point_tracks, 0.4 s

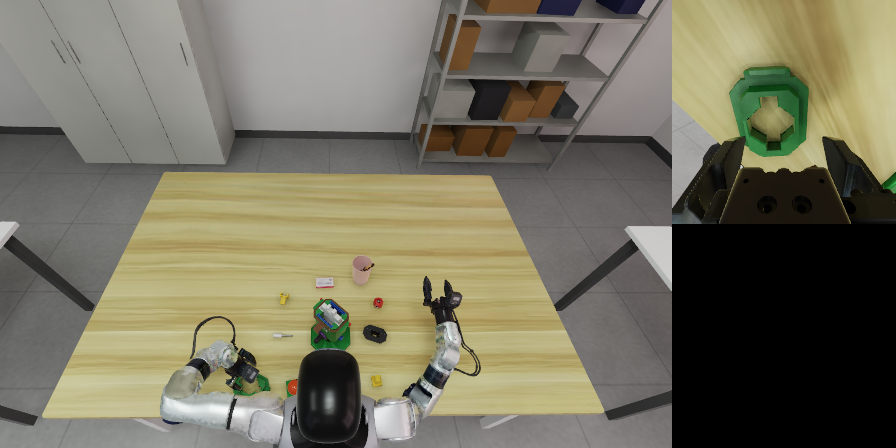R 305 175 984, -1 -81 58, -93 -20 -30, 66. L -271 462 987, 21 69 70, 45 -70 56, 68. Camera 1116, 3 -65 -76
0: (444.7, 320.5, 0.914)
1: (448.2, 283.6, 0.997)
2: (424.5, 279.4, 0.971)
10: (229.8, 360.2, 0.903)
11: (255.4, 362.2, 1.011)
12: (238.1, 390.0, 0.962)

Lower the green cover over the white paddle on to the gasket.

0: (444.7, 320.6, 0.914)
1: (448.2, 283.7, 0.997)
2: (424.4, 279.5, 0.971)
10: (228.2, 363.0, 0.906)
11: (253.8, 366.2, 1.012)
12: (236.6, 394.6, 0.959)
